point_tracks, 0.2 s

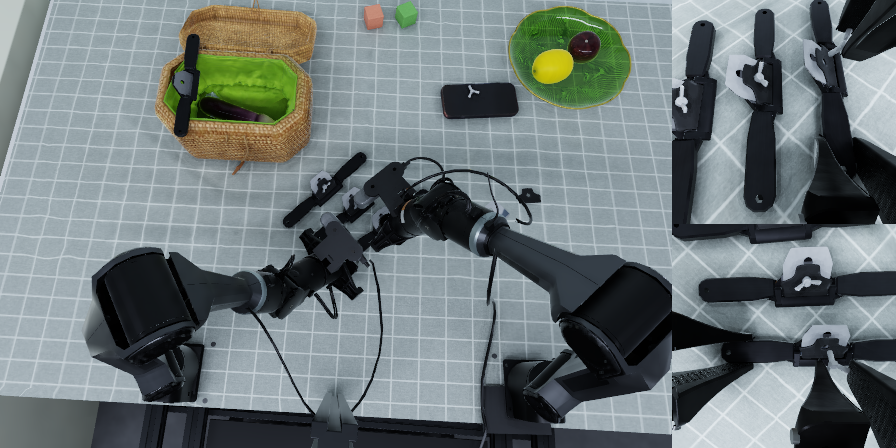R 106 -2 870, -15 7 99, 77 -61 16, 22. L 29 53 889, 53 -21 82, 64 74 -23, 24. Camera 878, 0 -30 -95
0: (415.5, 217.2, 0.752)
1: (385.8, 230.2, 0.867)
2: (403.5, 215.8, 0.874)
10: (314.8, 271.5, 0.791)
11: (359.6, 261.5, 0.885)
12: (344.3, 243.8, 0.894)

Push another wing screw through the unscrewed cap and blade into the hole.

0: (413.6, 216.7, 0.753)
1: (384.8, 228.5, 0.868)
2: (400.2, 216.2, 0.874)
10: (314.8, 271.5, 0.791)
11: (355.5, 256.8, 0.887)
12: (348.4, 248.5, 0.892)
